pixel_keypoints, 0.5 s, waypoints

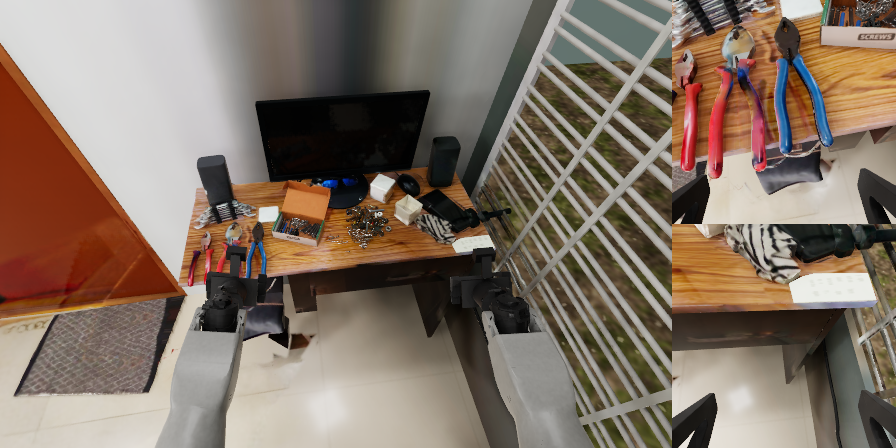R 342 139 835, 6 -19 98, 99 -9 -8, 89. L -238 136 836, -9 -19 98, 99 9 11, 89. Base. Camera 826, 0 -63 -77

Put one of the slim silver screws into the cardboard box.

L396609500428583500384578500 B524505481
